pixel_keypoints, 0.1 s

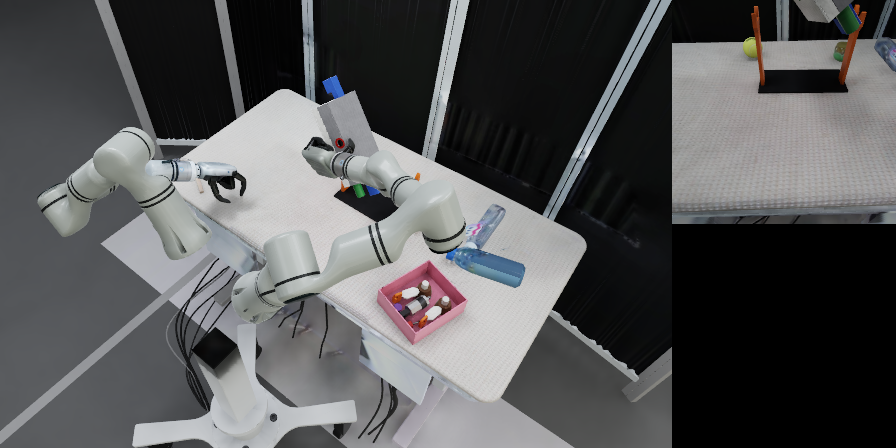R 11 -197 1243, 53 -42 73, -75 16 64, 54, tips -19 89 119, -33 134 136, -29 87 77, -41 86 60, -60 81 54. L -299 -78 1476, 55 83 10, 72 -53 45, 37, tips 18 92 115, 42 122 140, 36 84 80, 49 85 63, 64 81 53. Camera 1150, 0 -64 -77

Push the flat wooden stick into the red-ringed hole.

R482405510514376517508381493t500500500 L372403499402449508384464507t500500499i500500500
